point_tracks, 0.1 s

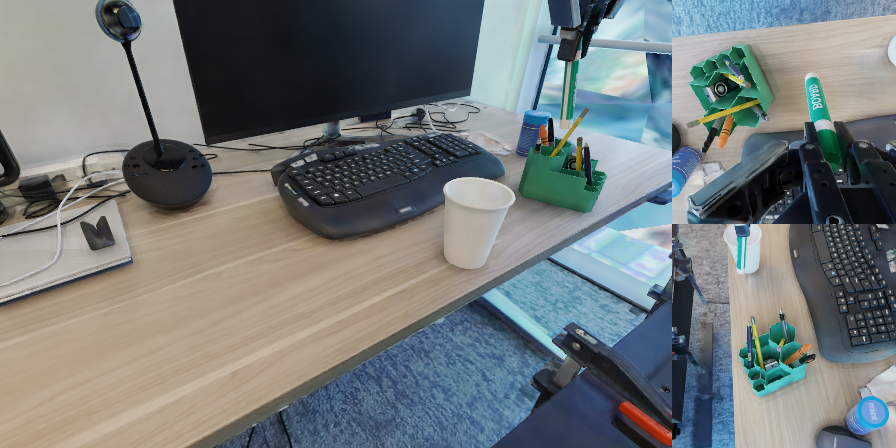R 310 -228 468, 7 80 60, -89 32 -32, 17. Camera 330, -3 -85 -53
0: (609.4, -69.2, 0.396)
1: (583.1, 46.8, 0.474)
2: (563.7, 51.5, 0.462)

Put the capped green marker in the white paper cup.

0: (557.6, -64.7, 0.378)
1: (535.9, 58.5, 0.446)
2: (523.1, 60.1, 0.440)
